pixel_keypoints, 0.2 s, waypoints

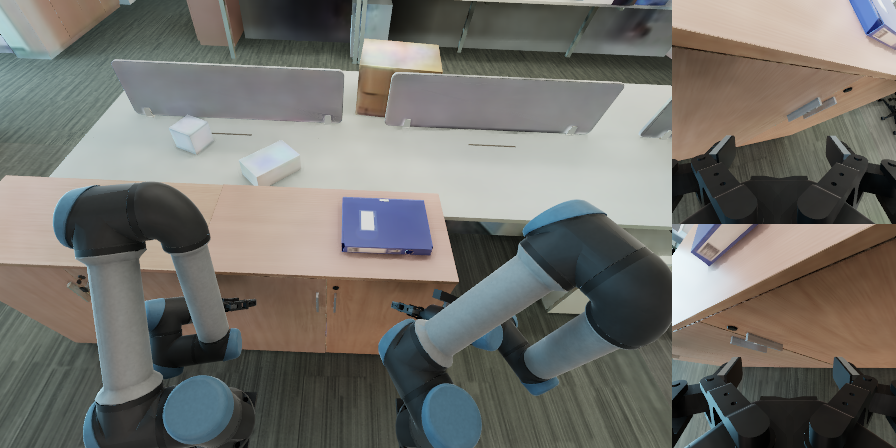R 216 271 1023, -58 -2 82, 76 36 54, 85. L -291 249 1021, 62 7 78, 79 -10 -61, 85. Camera 1757, 3 -62 -78

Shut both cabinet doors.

done
